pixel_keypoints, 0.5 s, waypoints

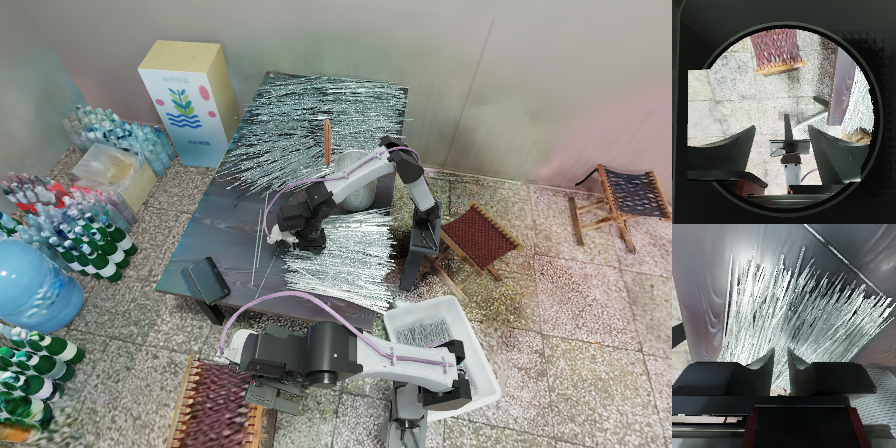R -65 83 1191, -22 62 76, -21 -79 58, 20. L -99 304 748, -47 40 79, 22 -81 54, 87. Camera 1594, 0 -57 -82

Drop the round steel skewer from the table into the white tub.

R447495522450547499437538492 L476720500458686502442773497
